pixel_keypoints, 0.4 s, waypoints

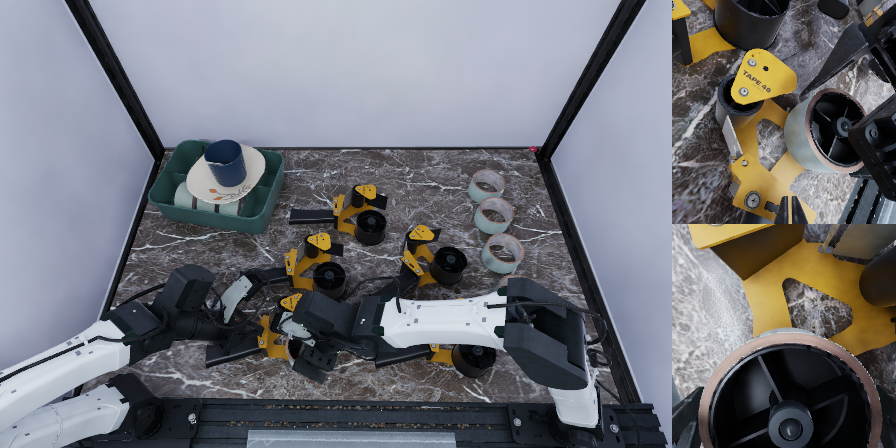R -61 250 816, -49 39 78, 29 -77 56, 94. L -156 211 792, 70 26 67, 58 33 -74, 2. Camera 860, -2 -57 -82

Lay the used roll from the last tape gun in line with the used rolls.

R501671506462727503482645507 L368652511425664511420656510
